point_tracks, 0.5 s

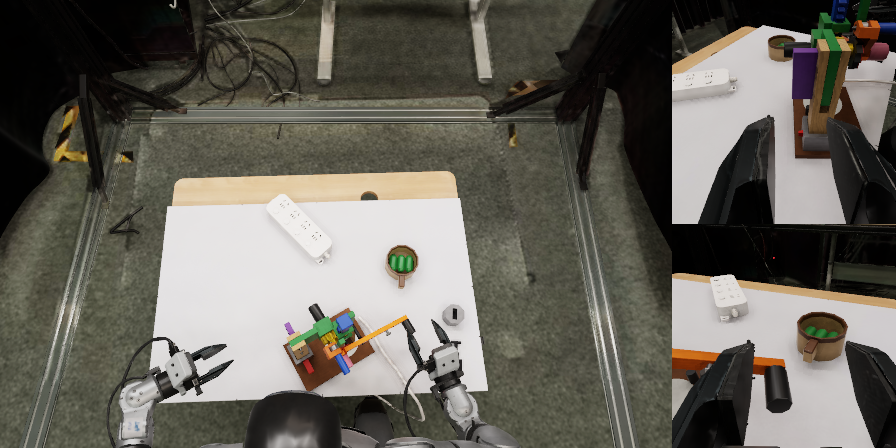R 185 227 1023, -36 -81 47, 93 -33 15, 51. L -223 263 951, 84 -36 41, 50 80 -34, 28. Camera 1196, -1 -38 -92
0: (448.1, 382.5, 0.966)
1: (406.8, 335.0, 1.017)
2: (436.6, 323.0, 1.028)
10: (166.0, 384.8, 0.902)
11: (230.1, 365.9, 0.943)
12: (219.9, 344.5, 0.959)

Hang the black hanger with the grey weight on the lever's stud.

0: (457.7, 410.9, 0.974)
1: (424.4, 358.9, 1.047)
2: (455.8, 353.9, 1.054)
10: (166.0, 384.9, 0.902)
11: (230.2, 366.0, 0.943)
12: (219.9, 344.6, 0.960)
